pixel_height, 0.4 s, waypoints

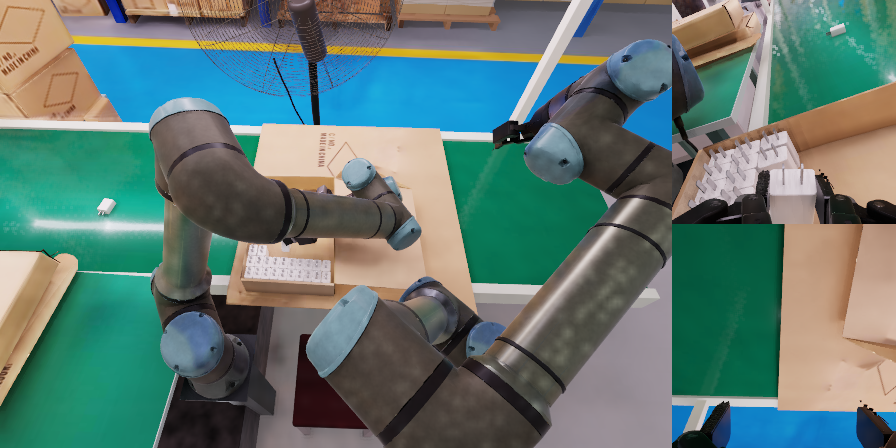R 389 529 559, 0 87 49, -100 0 0, 88. L -122 835 518, -88 46 -16, 5 40 91, 34. Camera 945, 1 83 56, 100 -1 0

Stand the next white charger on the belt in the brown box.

L276245088500500500490
